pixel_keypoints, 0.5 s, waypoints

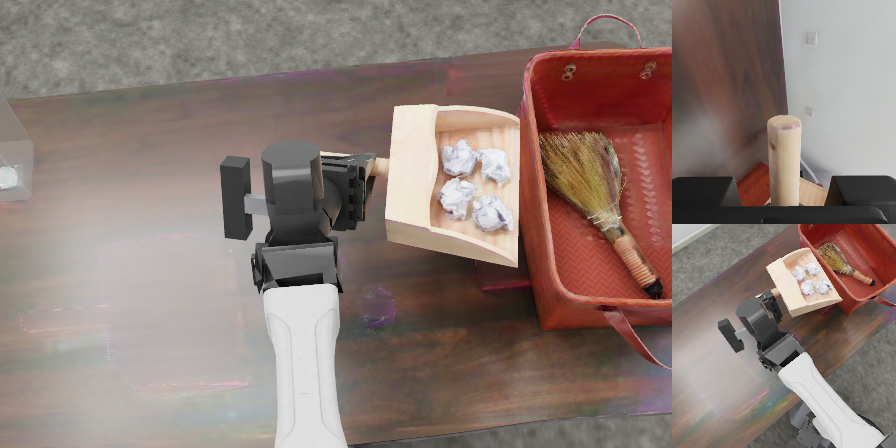R 41 -66 946, 21 -49 85, 1 -86 -50, 19. Camera 1050, 0 -39 -92

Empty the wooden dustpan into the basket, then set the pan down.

R614393499634343491638320500
